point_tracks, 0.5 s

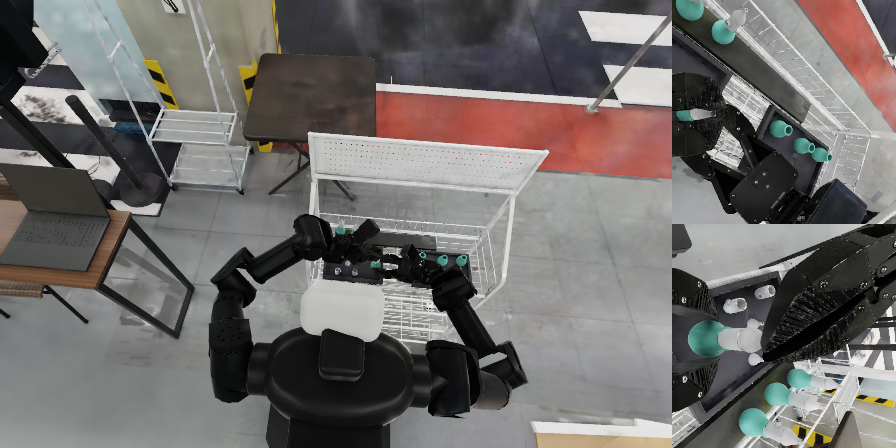R 153 153 1342, -71 -5 70, 49 -75 45, 37. L 154 103 1264, 61 11 78, 45 76 -46, 5. Camera 1335, 2 -50 -87
0: (403.5, 268.9, 1.258)
1: (373.3, 270.7, 1.329)
2: (379.9, 258.5, 1.355)
10: (360.5, 251.4, 1.170)
11: (381.1, 256.0, 1.259)
12: (377.5, 250.2, 1.270)

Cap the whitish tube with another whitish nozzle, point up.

0: (403.4, 268.6, 1.257)
1: (375.3, 266.2, 1.337)
2: (377.7, 262.0, 1.345)
10: (360.8, 250.2, 1.167)
11: (380.6, 254.6, 1.258)
12: (377.7, 250.1, 1.267)
